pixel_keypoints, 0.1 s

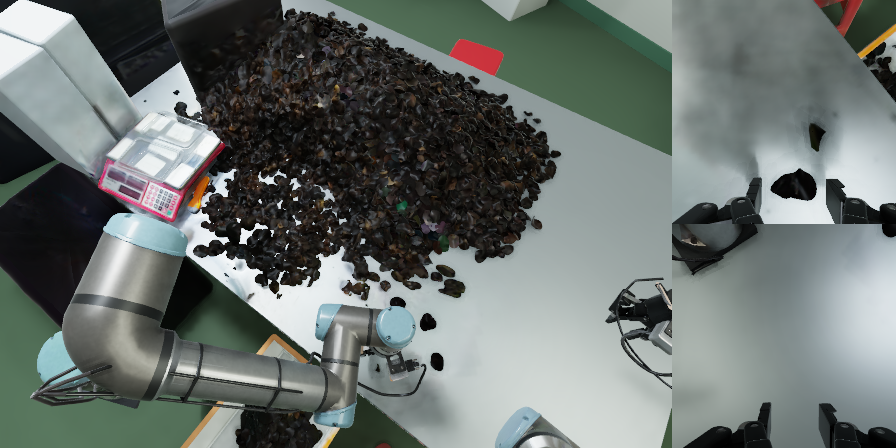R 622 222 760, 0 45 89, -69 -65 33, 42. L 118 335 944, 0 45 89, -97 22 -11, 56. Camera 1018, 0 -45 -89

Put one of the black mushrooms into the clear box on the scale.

R831634500797666501772638499 L549676509531690508555681507
